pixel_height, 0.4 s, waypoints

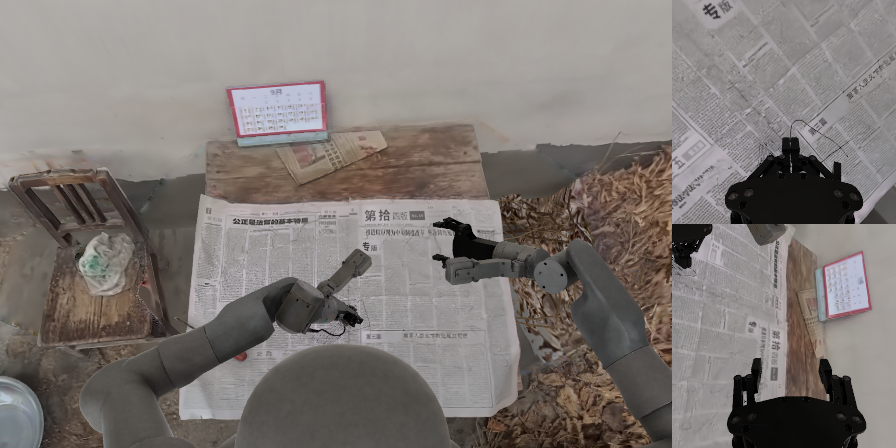R 205 1031 462, -68 56 47, -3 -66 75, 62. L 22 1201 370, 39 89 25, 74 -15 -65, 1. Camera 1293, -1 90 44, 100 1 0

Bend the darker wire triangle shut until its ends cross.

R441242263500500500501 L364323069494511518499
